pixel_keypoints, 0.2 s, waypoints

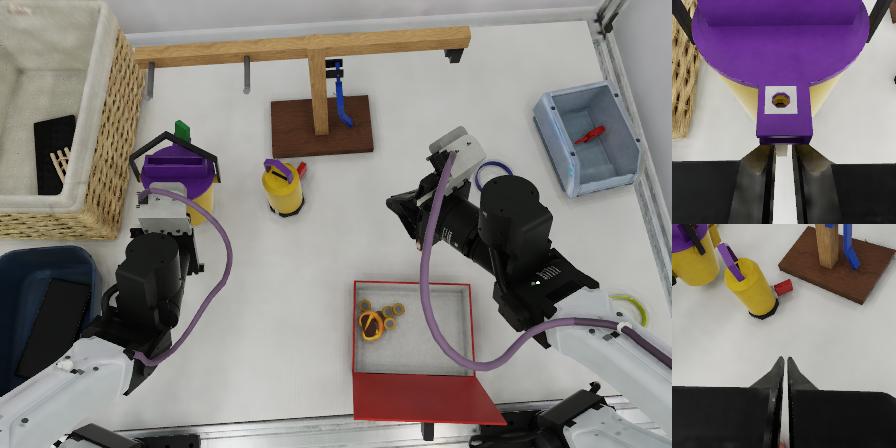R 87 -32 698, -64 -53 55, 76 -51 40, 0. L -240 6 771, -8 -70 71, 99 0 11, 8. Camera 811, -1 -33 -94

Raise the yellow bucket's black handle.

R629538500 L329566471346458447334459450
